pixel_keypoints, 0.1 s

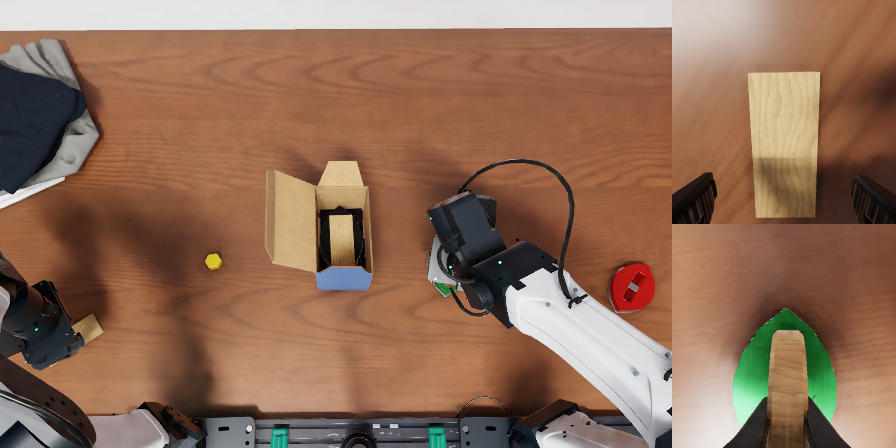R 190 49 762, 7 -7 99, 99 14 -6, 16. L -422 171 739, -14 44 89, -58 -76 28, 64. Camera 795, 0 -34 -94

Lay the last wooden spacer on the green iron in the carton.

R635564500613545499626548501 L196638512217635511241704510
